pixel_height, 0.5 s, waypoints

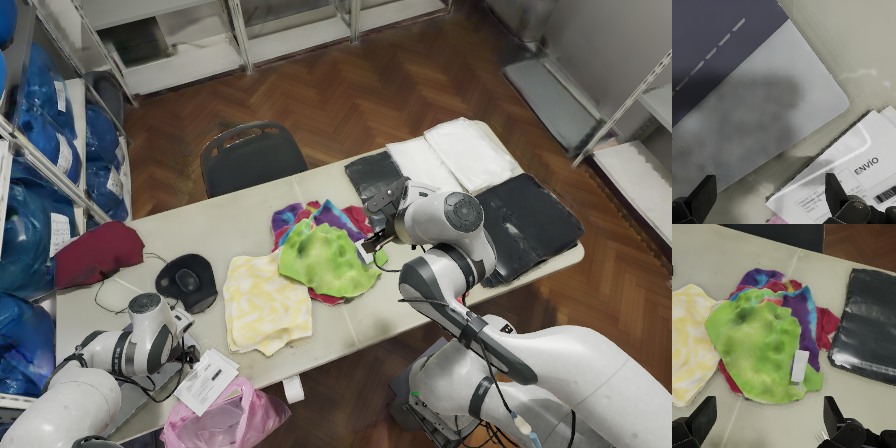R 111 824 446, -28 89 37, 78 -2 62, 89. L -476 1173 177, -9 96 -27, 98 14 15, 89. Camera 1217, 0 87 50, 100 0 0

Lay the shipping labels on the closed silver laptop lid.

L206366046527414510499
